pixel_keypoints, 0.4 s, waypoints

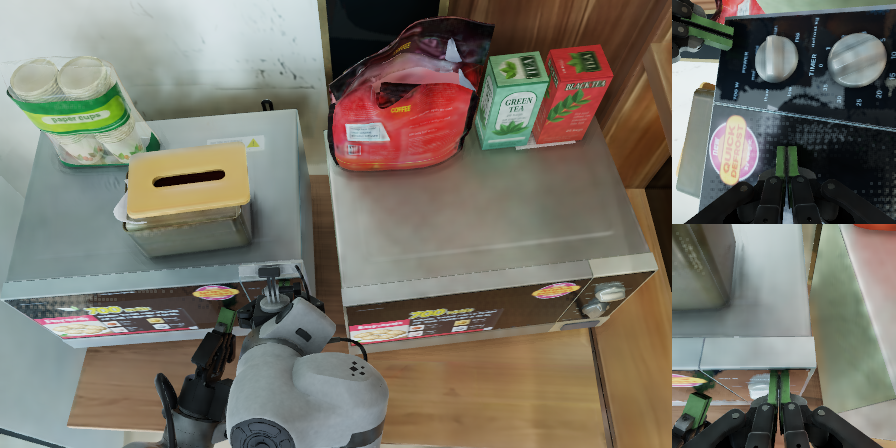R -81 106 910, -2 -36 93, 100 -9 -1, 0. L -187 160 995, 29 -95 7, 20 14 97, 0. Camera 1122, -6 -48 -88

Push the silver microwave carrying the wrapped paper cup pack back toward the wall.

R453629520450574517464572517 L373709513395608515390609510
